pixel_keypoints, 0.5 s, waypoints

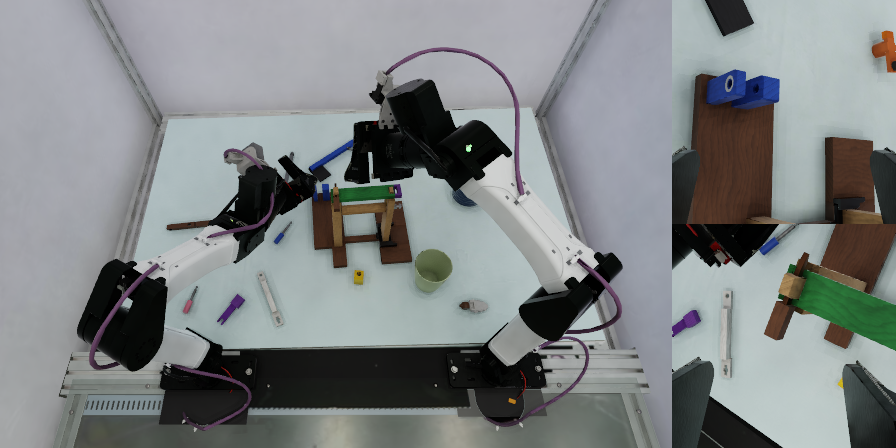R 50 -98 788, -53 -12 84, 84 -16 51, 59. L -88 -86 976, 25 -57 79, 77 -38 -51, 79. Camera 961, -3 -50 -87

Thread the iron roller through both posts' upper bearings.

R570423500508424498545418502 L435442576468433611426430568
